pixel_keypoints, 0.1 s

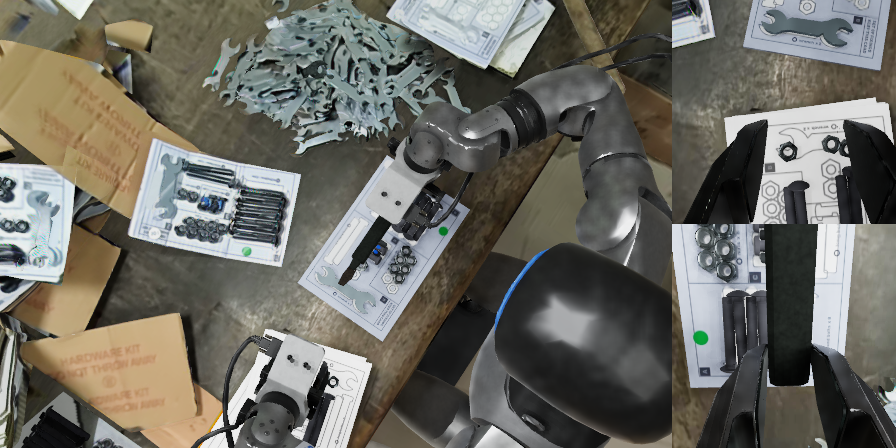R 93 -41 908, -15 42 90, -82 -56 12, 23. L -40 178 848, 25 -36 90, 91 40 -9, 44. Camera 968, 0 -19 -98

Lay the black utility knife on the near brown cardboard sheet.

R588392498570464500558452497 L439789500492718500448687500
